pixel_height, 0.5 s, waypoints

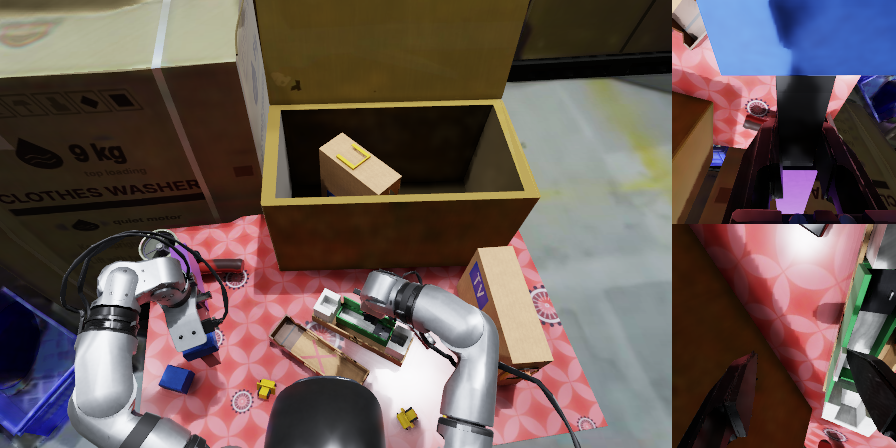R 83 808 350, 8 91 41, -43 40 -81, 69. L -266 708 288, -6 99 15, -93 0 -37, 22. Camera 899, 0 83 55, 100 0 0

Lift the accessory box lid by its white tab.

R380290093502500500501 L192307190500500500478
